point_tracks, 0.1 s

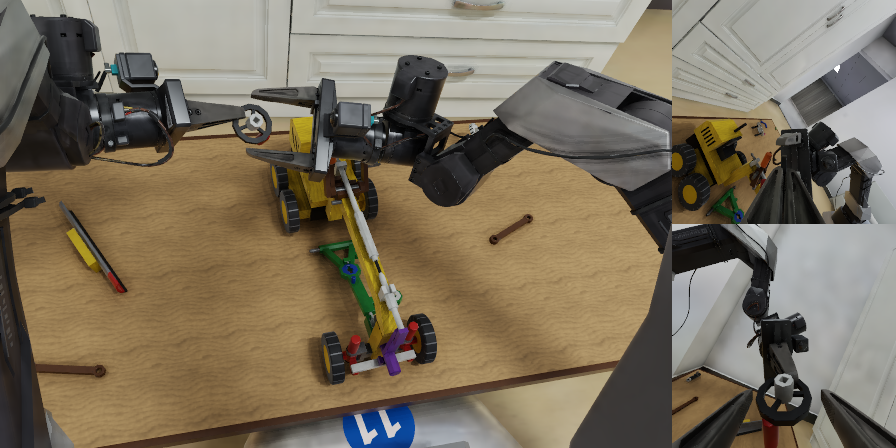R -86 -114 619, -98 -9 -19, 7 -99 15, 63. L -115 -122 605, 87 -16 46, 45 -10 -89, 5. Camera 992, 12 -57 -81
0: (362.2, 137.1, 0.642)
1: (257.3, 159.2, 0.613)
2: (263.6, 89.7, 0.626)
10: (119.0, 121.9, 0.550)
11: (235.8, 111.3, 0.595)
12: (229.7, 117.5, 0.616)

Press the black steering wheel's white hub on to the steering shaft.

0: (358.7, 138.4, 0.642)
1: (253.7, 159.4, 0.614)
2: (259.8, 92.6, 0.625)
10: (119.0, 121.9, 0.550)
11: (235.2, 111.9, 0.597)
12: (230.2, 117.0, 0.615)
